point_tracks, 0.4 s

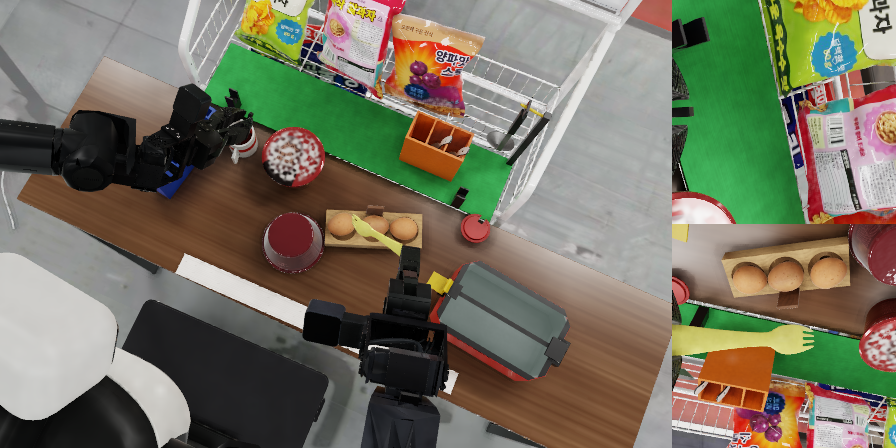R 107 52 956, 12 -47 88, 10 -87 -48, 21. L -175 -203 1221, 48 -42 77, 78 61 -15, 15. Camera 1249, 0 -24 -97
0: (405.3, 304.9, 0.851)
1: (405.2, 270.2, 0.966)
2: (409.2, 247.3, 0.947)
10: (204.9, 138.3, 1.129)
11: (251.8, 123.6, 1.218)
12: (238.0, 112.9, 1.223)

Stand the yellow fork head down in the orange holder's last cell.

0: (407.0, 257.6, 0.866)
1: (415.3, 225.7, 0.976)
2: (412.9, 209.8, 0.965)
10: (204.9, 138.3, 1.129)
11: (252.0, 123.7, 1.218)
12: (237.9, 112.7, 1.224)
